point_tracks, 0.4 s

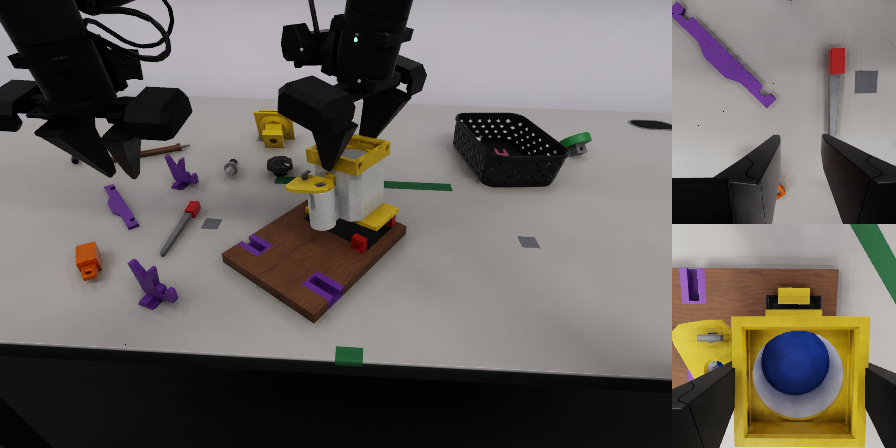R 15 -85 418, -16 72 67, 60 -46 65, 70. L -247 -63 413, -1 69 72, 100 7 -6, 27. Camera 301, 2 -80 -60
0: (372.7, 39.3, 0.337)
1: (324.3, 164.1, 0.389)
2: (369.9, 138.0, 0.447)
10: (63.5, 61.9, 0.327)
11: (139.5, 170.0, 0.412)
12: (99.7, 167.4, 0.415)

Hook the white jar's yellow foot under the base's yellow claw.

0: (369.1, 47.8, 0.342)
1: (326.5, 166.6, 0.399)
2: (362.7, 145.5, 0.446)
10: (63.8, 61.8, 0.327)
11: (139.2, 169.9, 0.412)
12: (100.2, 167.3, 0.414)
